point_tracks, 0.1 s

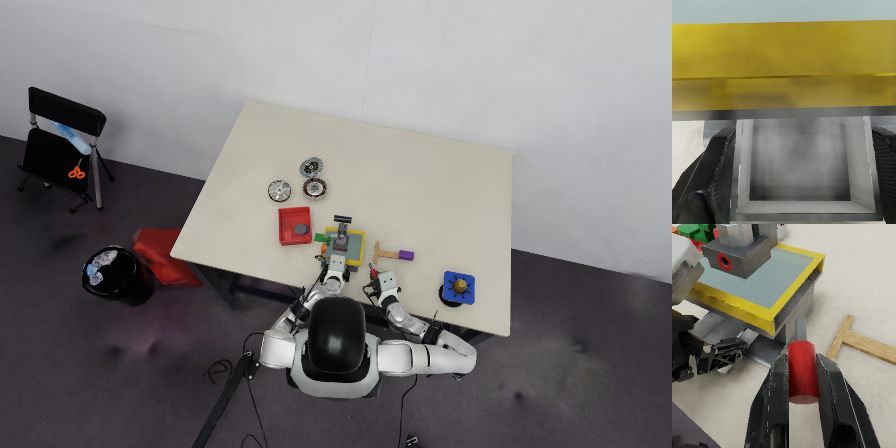R 121 160 1157, -33 -65 69, 94 -29 18, 17. L 4 152 1253, 12 -32 94, 98 17 -7, 60. Camera 1193, 2 -48 -88
0: (391.3, 305.5, 1.074)
1: (369.3, 276.8, 1.154)
2: (380.1, 273.1, 1.160)
10: (332.4, 285.8, 1.140)
11: (348.7, 270.8, 1.250)
12: (325.5, 266.7, 1.255)

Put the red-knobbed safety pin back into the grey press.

0: (391.3, 305.5, 1.074)
1: (371.8, 276.0, 1.155)
2: (377.6, 273.9, 1.159)
10: (332.5, 284.3, 1.142)
11: (343.6, 268.6, 1.253)
12: (330.6, 266.2, 1.256)
